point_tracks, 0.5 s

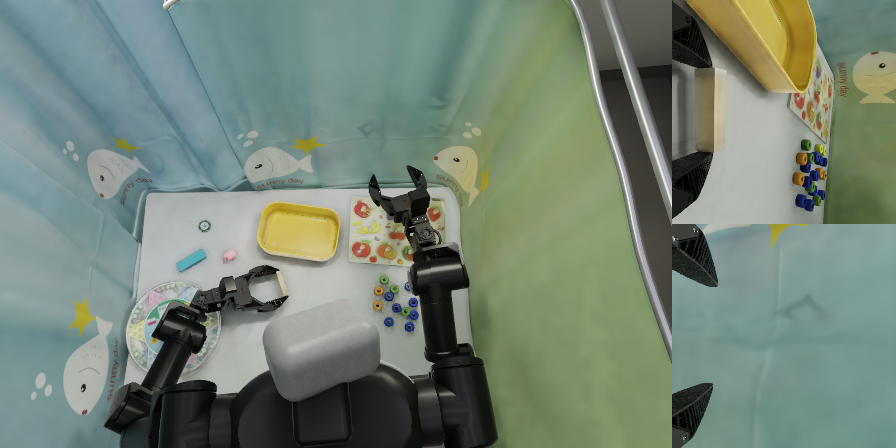R 147 -152 1200, -26 -80 55, 96 -25 8, 92. L -158 182 1323, 88 -16 46, 33 89 -33, 78. Camera 1325, -2 -34 -94
0: (404.4, 202.1, 1.134)
1: (369.9, 173.6, 1.195)
2: (408.8, 163.7, 1.204)
10: (245.7, 293.0, 1.269)
11: (288.8, 299.2, 1.307)
12: (279.4, 269.1, 1.339)

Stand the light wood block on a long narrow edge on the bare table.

10: (245.3, 293.3, 1.273)
11: (288.0, 297.1, 1.312)
12: (279.3, 270.6, 1.341)
